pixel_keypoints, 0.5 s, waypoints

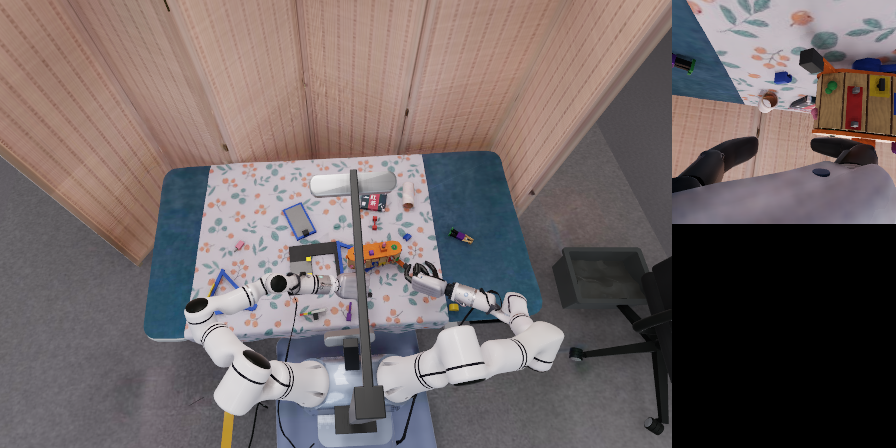R 276 136 1317, -6 -54 84, -98 20 5, 44, tips -9 93 126, -21 128 150, -26 82 95, -39 82 75, -56 86 66. L 62 218 1294, 2 46 89, 99 10 -8, 33, tips 16 93 117, 38 127 140, 39 81 90, 54 82 79, 65 87 60. Camera 1359, -2 -46 -89

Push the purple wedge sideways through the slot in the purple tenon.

R591597500592558500571565500t500501499i500499500 L514604513523621511504618512t500500500i500500500r500500500
